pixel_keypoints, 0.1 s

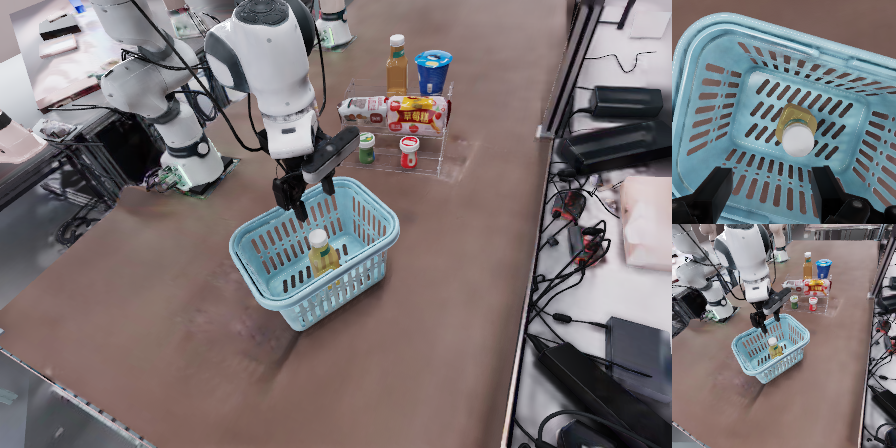R -40 -38 733, 15 64 75, -64 64 -42, 62. Camera 743, -13 -66 -74

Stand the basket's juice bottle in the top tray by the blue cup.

R467407490494458492464498490
